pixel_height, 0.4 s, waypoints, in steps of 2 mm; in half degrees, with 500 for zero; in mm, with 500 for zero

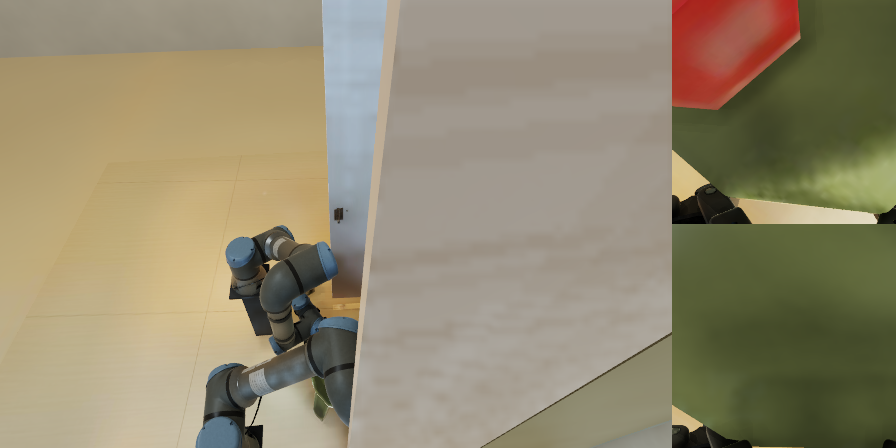R 192 1540 414, -10 99 11, 73 0 68, 72. L -65 1547 662, 26 96 -12, -74 12 -66, 76. Camera 1739, 0 75 66, 100 0 0

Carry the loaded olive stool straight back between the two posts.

R350398100500487500459 L287347096499487499460
